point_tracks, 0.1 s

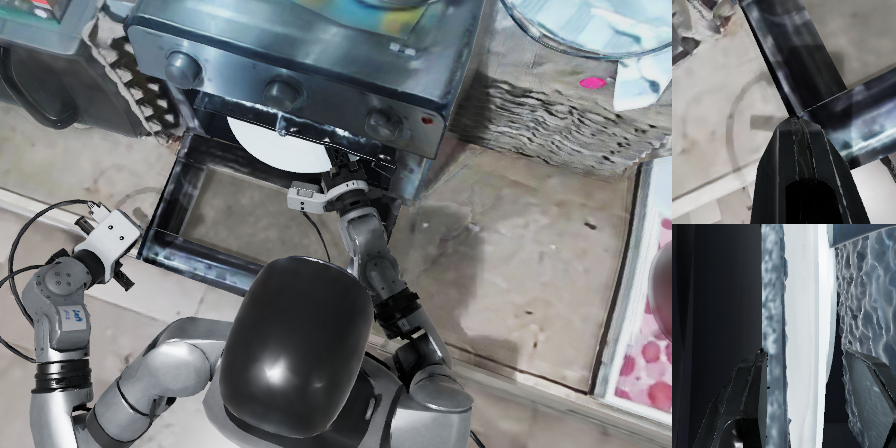R -13 -132 920, -32 -89 32, 4 -35 -94, 43. L -299 12 901, 33 -42 84, 71 70 8, 0. Camera 950, 0 -28 -96
0: (353.4, 206.8, 0.881)
1: (327.0, 147.4, 0.949)
2: (327.9, 127.4, 0.890)
10: (81.5, 271.3, 0.799)
11: (141.1, 236.7, 0.902)
12: (131.3, 227.3, 0.900)

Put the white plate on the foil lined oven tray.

0: (357.2, 216.7, 0.878)
1: (330.2, 157.2, 0.947)
2: (331.2, 137.1, 0.888)
10: (81.4, 271.3, 0.799)
11: (141.1, 236.7, 0.902)
12: (131.3, 227.3, 0.900)
